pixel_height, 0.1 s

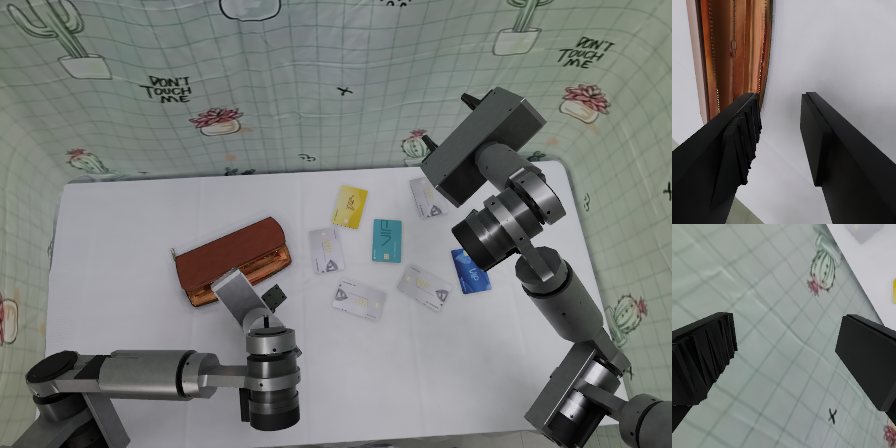R 173 586 411, -6 66 75, -66 54 -53, 72. L -145 758 171, -26 91 32, 58 42 -70, 29. Camera 832, 0 92 39, 100 0 0

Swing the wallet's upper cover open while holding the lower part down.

R411142212511464480500 L248308074500500500499
